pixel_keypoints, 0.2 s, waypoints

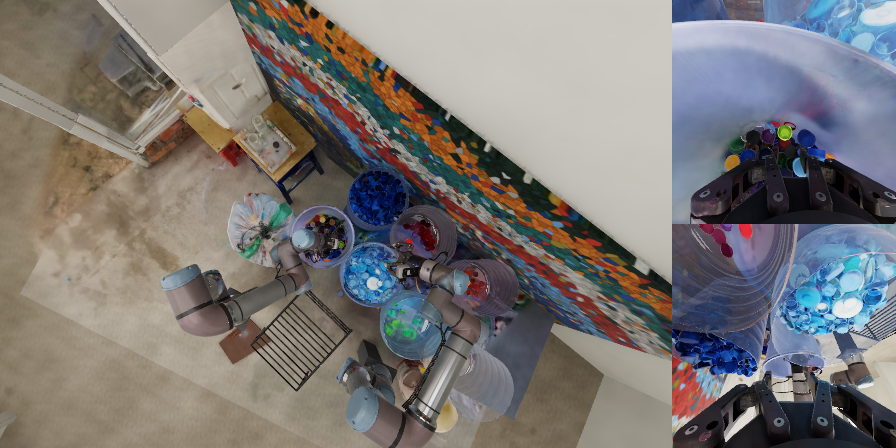R 197 117 1208, -71 -26 66, -39 92 -6, 59. L -20 97 1444, 35 14 92, -16 98 -9, 37. Camera 1569, 0 -9 -100

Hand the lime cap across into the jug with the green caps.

R575559500553530500545558500 L486527503495539503497522503
